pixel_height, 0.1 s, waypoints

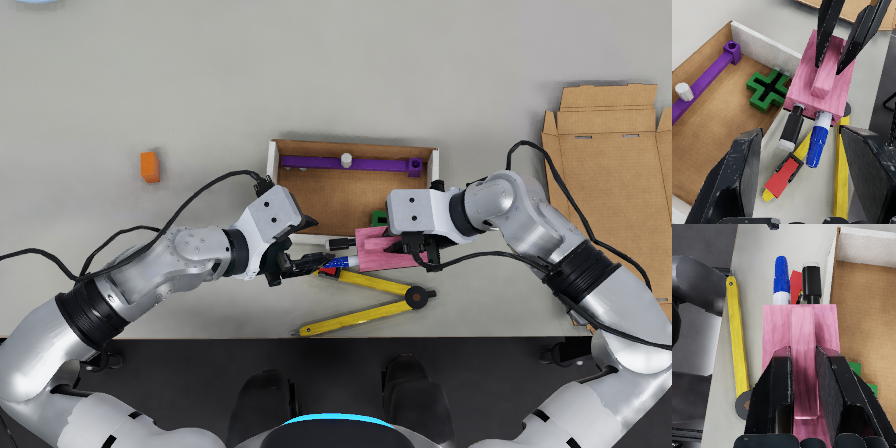R 66 809 217, -67 74 -7, -10 1 99, 14. L -21 791 213, 78 57 26, 42 -17 -89, 45. Camera 938, 0 96 28, 100 0 0

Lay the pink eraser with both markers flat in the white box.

R372223121500502499486 L292230138497481505499
